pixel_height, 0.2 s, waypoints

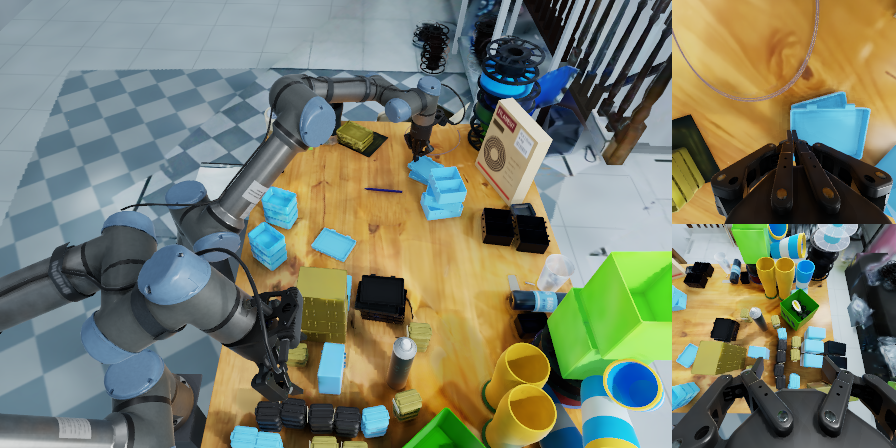R -59 730 305, 48 88 -2, -2 -1 -100, 88. L 298 1127 1268, 0 100 0, 65 0 -76, 2. Camera 1159, 0 77 64, 100 0 0

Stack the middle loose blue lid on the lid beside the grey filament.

L416158031500500500522
